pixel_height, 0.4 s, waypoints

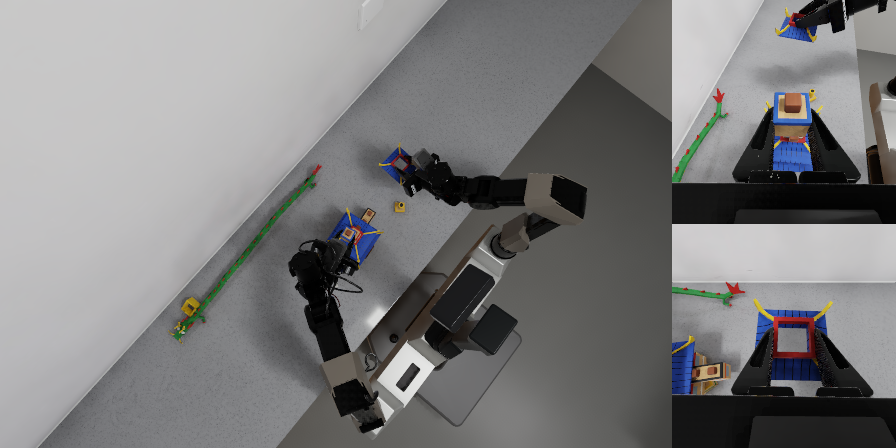R 185 1063 354, -62 50 60, 69 -1 72, 41. L 26 1020 143, 46 39 80, 87 -1 -50, 31. Camera 1303, 0 99 17, 100 0 0

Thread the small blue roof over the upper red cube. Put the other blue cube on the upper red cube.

R403164240500500500459 L352232265507505498469
